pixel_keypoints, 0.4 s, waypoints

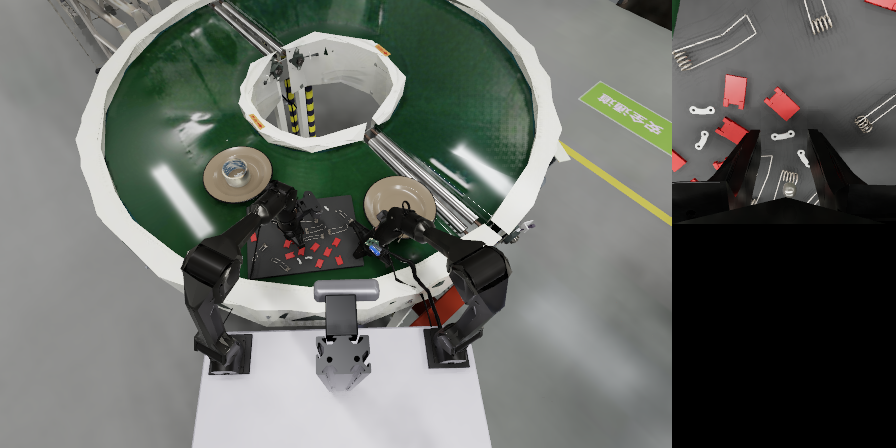R 63 93 1042, -44 45 78, -65 -76 6, 0. L -133 36 1051, 1 45 89, -51 -76 40, 35. Camera 997, 0 -46 -89

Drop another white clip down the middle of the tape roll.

R542523510523552509519544509 L454493517454508517464532514
